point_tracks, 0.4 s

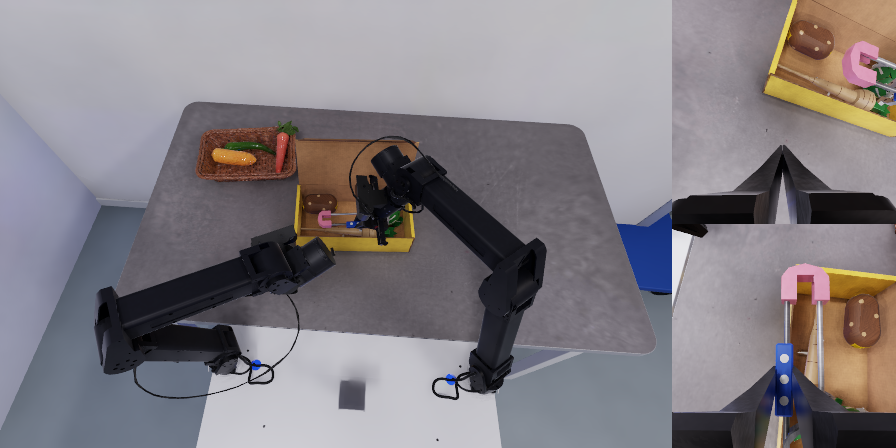R 55 -2 913, -52 41 75, -7 -89 45, 14. L -80 84 870, 5 -7 100, 94 -33 -7, 0. Camera 957, 2 -50 -86
0: (390.3, 200.1, 0.823)
1: (359.5, 229.6, 0.906)
2: (358.2, 217.0, 0.921)
10: (292.1, 271.4, 0.750)
11: (305.0, 259.5, 0.869)
12: (296.8, 262.3, 0.871)

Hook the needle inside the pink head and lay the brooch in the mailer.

0: (381.0, 184.7, 0.844)
1: (357.0, 211.6, 0.939)
2: (356.6, 204.3, 0.947)
10: (289.6, 272.2, 0.752)
11: (301.7, 256.8, 0.870)
12: (293.2, 258.5, 0.872)
